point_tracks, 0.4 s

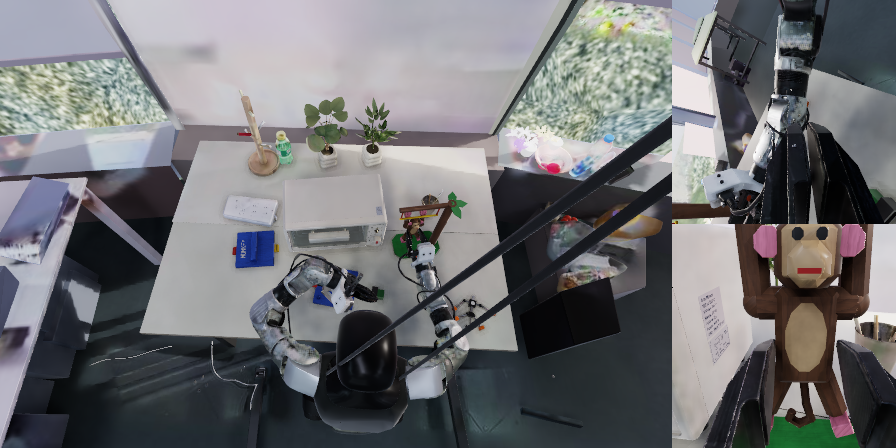R 243 28 1139, -17 -91 38, 99 -15 7, 32. L 96 193 935, 88 44 17, -46 73 50, 0. Camera 1137, -1 -47 -88
0: (423.3, 269.7, 1.094)
1: (405.4, 234.3, 1.137)
2: (421.5, 231.8, 1.141)
10: (332.1, 279.8, 0.915)
11: (371.3, 301.5, 0.940)
12: (375.3, 296.6, 0.930)

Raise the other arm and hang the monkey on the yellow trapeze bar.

0: (424.5, 275.1, 1.084)
1: (411.6, 238.5, 1.129)
2: (417.8, 237.5, 1.131)
10: (332.3, 279.8, 0.915)
11: (371.4, 301.6, 0.940)
12: (375.4, 296.6, 0.930)
